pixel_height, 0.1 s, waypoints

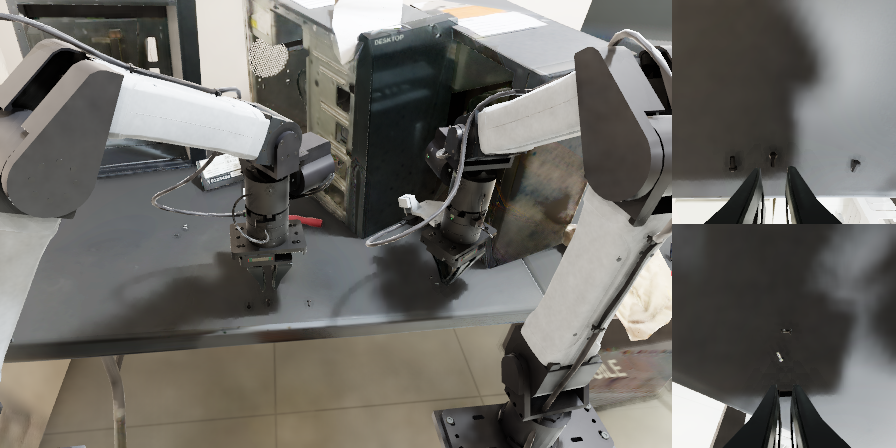R 213 513 540, 2 100 -1, 78 -1 62, 10. L -67 513 508, -1 100 -2, 98 1 21, 16. Camera 553, 4 62 79, 100 -7 0

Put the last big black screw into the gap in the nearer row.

R374260081501511501496 L213221075501437500499
